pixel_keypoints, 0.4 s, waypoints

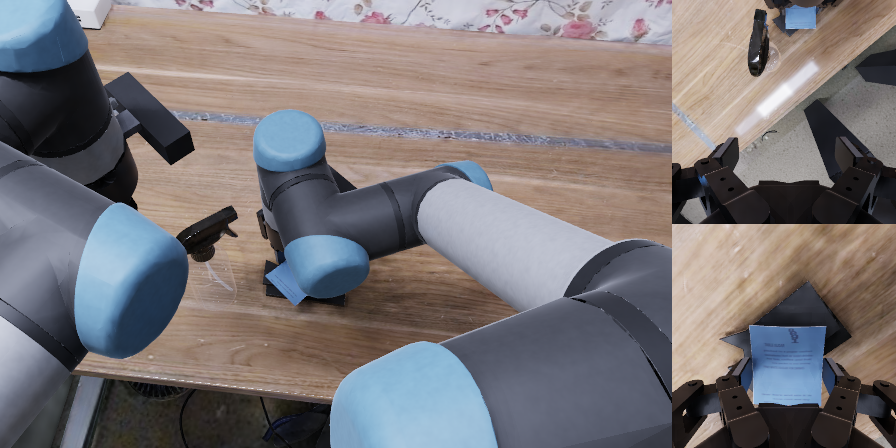R -51 66 944, 0 54 84, 69 61 -39, 62. L -209 21 670, -1 52 85, 68 63 -38, 85. Camera 877, 0 -54 -84

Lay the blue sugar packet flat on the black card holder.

R465497515451540512487591514 L257427500
